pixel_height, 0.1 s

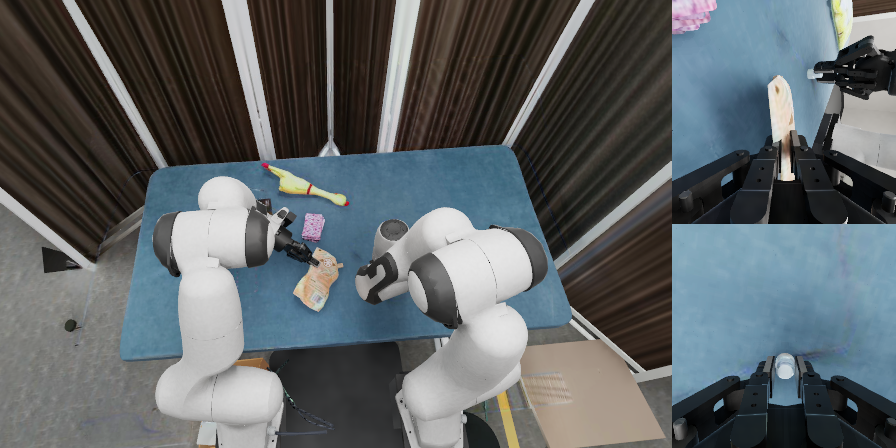R 153 1228 468, 2 100 -2, 31 -2 -95, 18. L -66 1204 515, 79 46 -41, 41 -89 -22, 7. Camera 1262, 0 88 48, 100 0 0

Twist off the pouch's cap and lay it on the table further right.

R382279032503504501482 L313263056500500501493
